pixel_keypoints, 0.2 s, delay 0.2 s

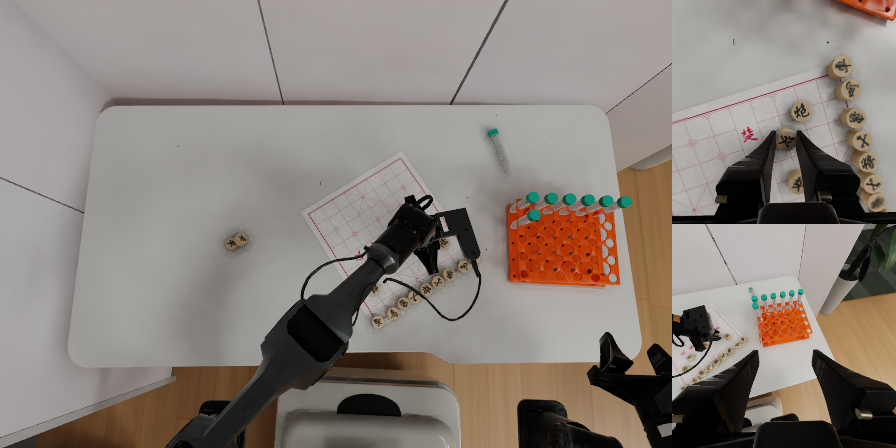R 442 185 642, 16 -56 81, 97 23 -3, 67. L 195 30 932, 30 13 94, 26 94 -22, 25. Camera 938, 0 -22 -98

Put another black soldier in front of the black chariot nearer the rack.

R831796500763673500823695500 L585508482594538482586499486
